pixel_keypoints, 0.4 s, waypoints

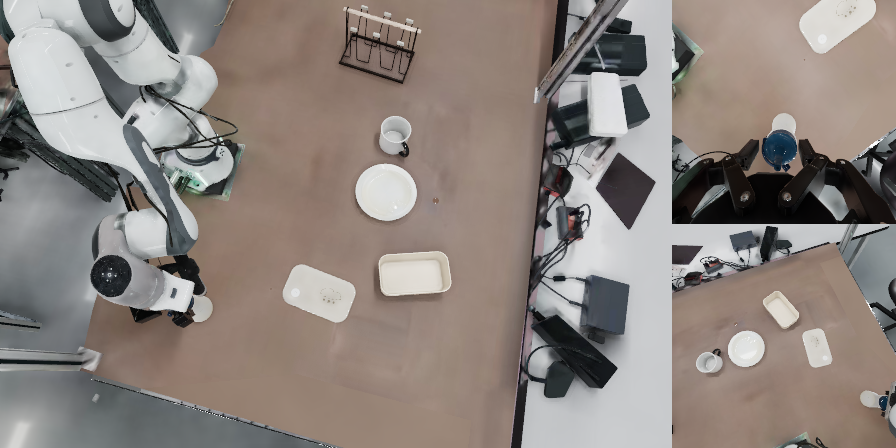R -385 192 1077, 0 29 96, 55 80 -24, 63. Camera 1229, 0 -31 -95

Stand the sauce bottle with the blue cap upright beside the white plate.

R331605508341595507357636506
